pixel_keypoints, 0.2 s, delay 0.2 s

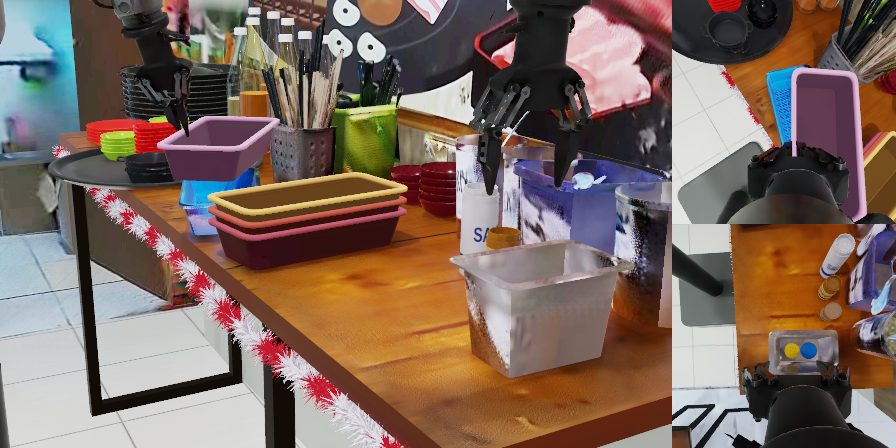R 191 -40 862, -3 94 35, 91 -12 40, 84. L -246 -149 1380, 22 84 49, 97 -16 -17, 9. Camera 392, 0 -96 -27

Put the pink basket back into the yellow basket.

R701264500642449499730433501 L366262466399372452390373457
